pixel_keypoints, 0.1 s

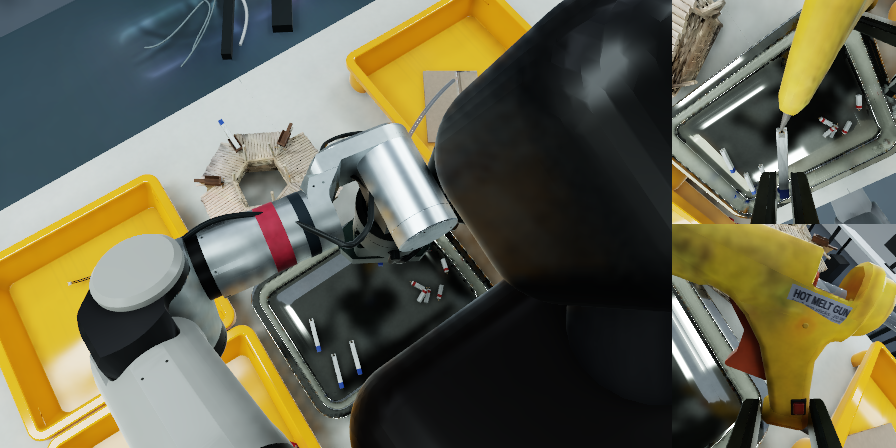R 135 -60 877, -75 -18 64, 12 -98 -13, 29. L 64 42 774, 0 34 94, 100 -5 2, 6. Camera 891, 0 -34 -94

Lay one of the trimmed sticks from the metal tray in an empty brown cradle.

R649462499580455497582437502 L548506494548547495535547495
